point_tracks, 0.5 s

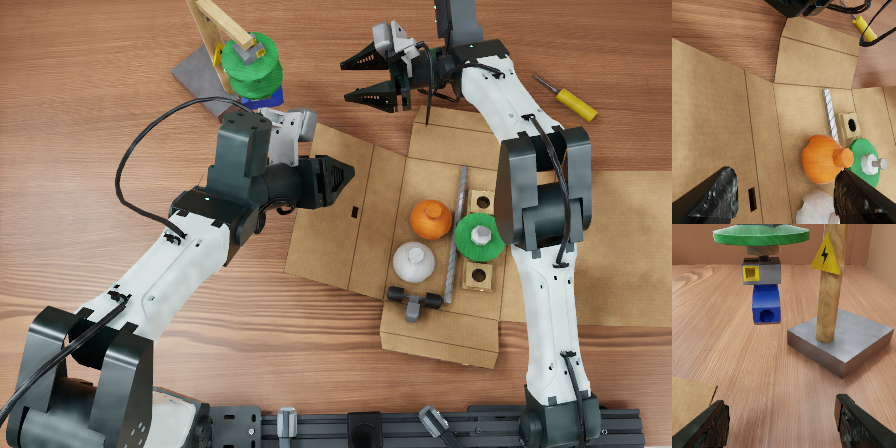R 22 -222 894, -98 13 12, -9 -95 31, 54. L -3 -74 824, 70 -23 68, 71 10 -70, 42. Camera 890, -5 -32 -95
0: (427.8, 68.4, 0.880)
1: (352.7, 102.0, 0.882)
2: (348.1, 60.7, 0.905)
10: (268.7, 187.9, 0.742)
11: (349.5, 172.9, 0.802)
12: (319.0, 171.5, 0.845)

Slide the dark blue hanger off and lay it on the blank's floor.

0: (385.0, 74.0, 0.882)
1: (312.7, 112.1, 0.881)
2: (305.6, 72.0, 0.905)
10: (218.5, 182.4, 0.755)
11: (306.5, 159.7, 0.791)
12: (286.1, 165.4, 0.844)
